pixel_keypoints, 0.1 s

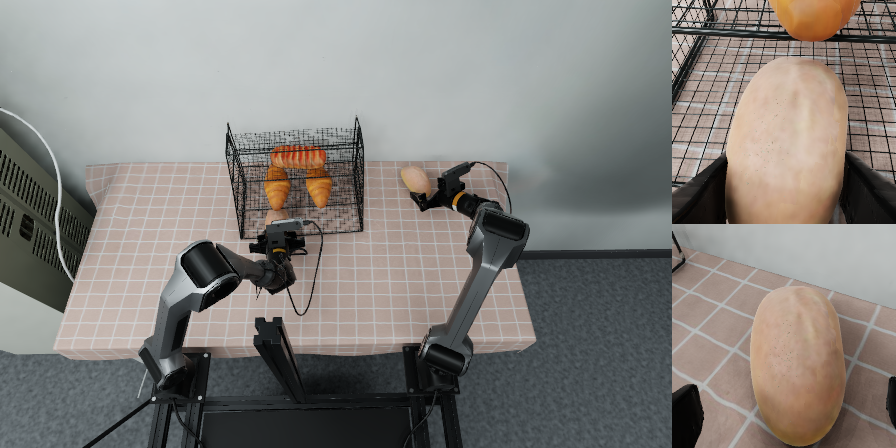R 270 -108 1176, -49 -36 80, 84 -43 32, 99. L -164 20 1106, -14 -47 87, 99 -11 10, 55. Camera 1003, 2 -50 -87

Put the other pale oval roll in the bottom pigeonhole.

R614461518570455518602430517 L443529518449496514436497518
